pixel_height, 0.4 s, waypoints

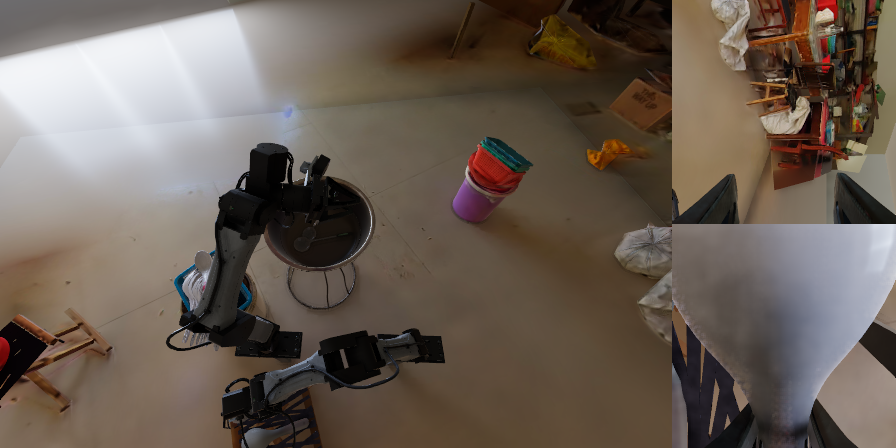R -205 997 -12, -14 99 -7, -32 3 95, 23. L 30 479 343, 97 23 4, 24 -96 -14, 47. Camera 1352, 0 85 52, 100 0 0

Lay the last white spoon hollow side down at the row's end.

R274403326500504499477 L350205874500500500501
